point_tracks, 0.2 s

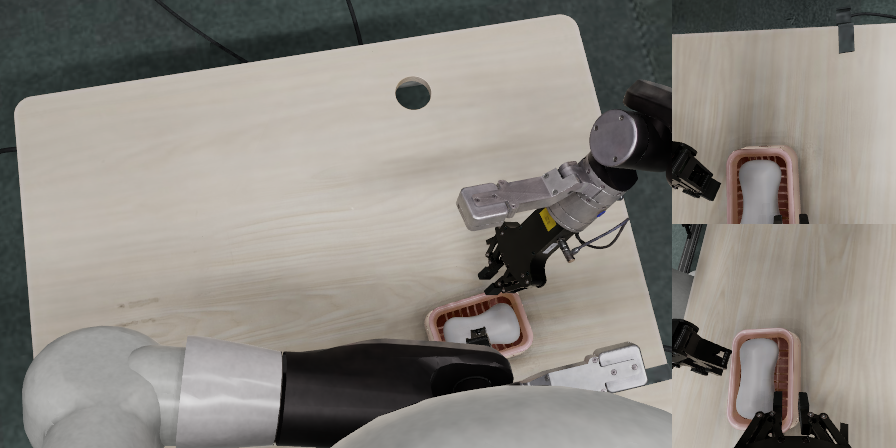R 192 67 1035, -47 59 66, -29 -81 52, 15. L 182 166 1010, 20 -5 98, 28 96 -1, 16. Camera 1092, 0 -25 -97
0: (556.0, 220.9, 0.957)
1: (498.8, 291.3, 1.026)
2: (487.7, 267.3, 1.044)
10: (485.9, 387.9, 0.893)
11: (493.3, 378.3, 1.010)
12: (485.0, 349.3, 1.010)

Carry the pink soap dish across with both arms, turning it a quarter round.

0: (552.3, 225.8, 0.962)
1: (495.7, 295.6, 1.032)
2: (484.9, 271.8, 1.050)
10: (486.3, 393.1, 0.896)
11: (493.1, 380.4, 1.013)
12: (484.9, 352.6, 1.013)
